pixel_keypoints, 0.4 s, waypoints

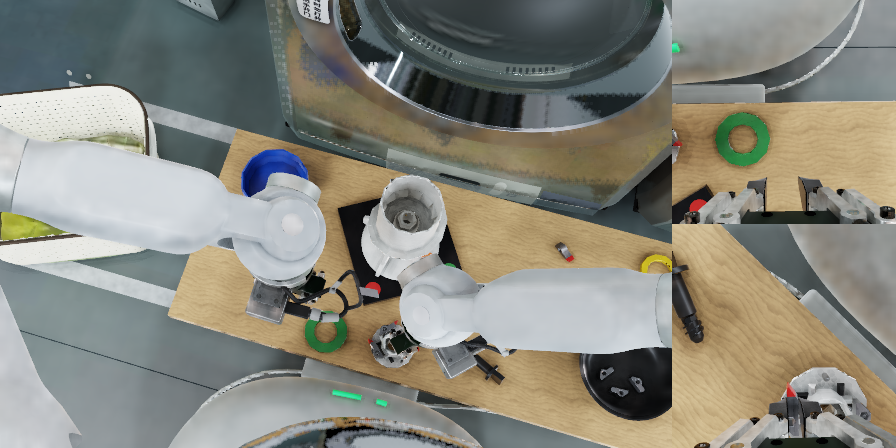R 123 191 1089, 0 32 95, -87 46 -16, 7. L -61 104 980, 0 32 95, -96 -26 9, 23. Camera 1264, 0 -32 -95

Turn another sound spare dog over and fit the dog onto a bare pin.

R586659507582674506571683507 L453577500442601500474614500
